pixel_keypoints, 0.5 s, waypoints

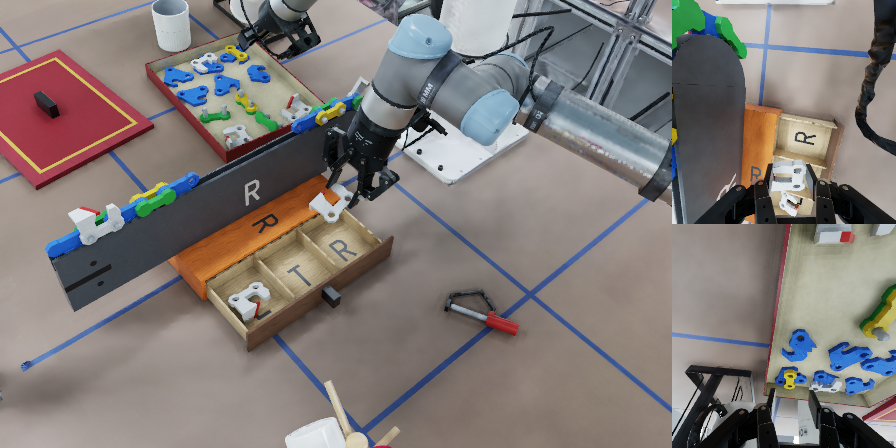R -187 -408 1448, -50 19 84, -68 52 -52, 48. L 12 -54 1073, -34 63 70, 72 65 -23, 47. Camera 904, 7 -66 -75

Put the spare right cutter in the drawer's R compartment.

R440192501427220499407236502 L534380521522475513512461511
